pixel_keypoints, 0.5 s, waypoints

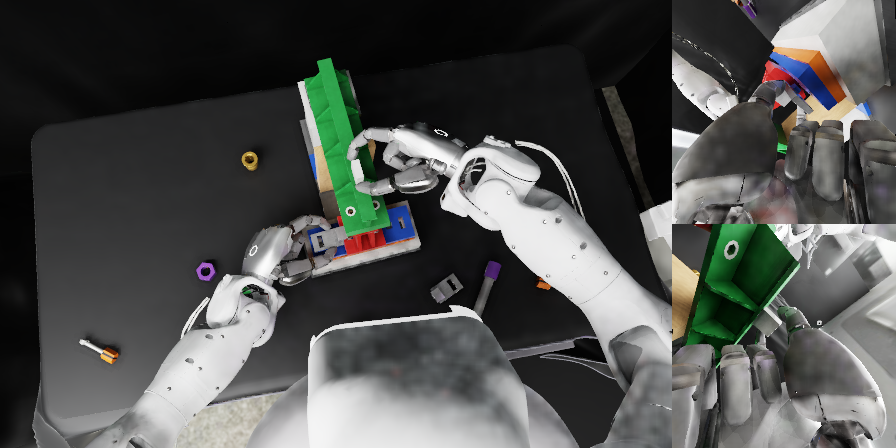R 36 -82 871, -83 34 44, 26 94 -23, 39, tips -47 -72 197, -43 -120 197, -23 -78 94, -2 -80 88, 17 -86 79. L -13 29 1033, 83 -12 54, -28 -93 23, 30, tips -52 77 190, -52 119 192, -27 82 91, -7 83 86, 12 89 76. Camera 1101, 0 -23 -97

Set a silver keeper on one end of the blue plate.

R592376500518394501528450499t500500500i500501500m500500500r500500500 L436535504490509504496540505t500500500i500500500
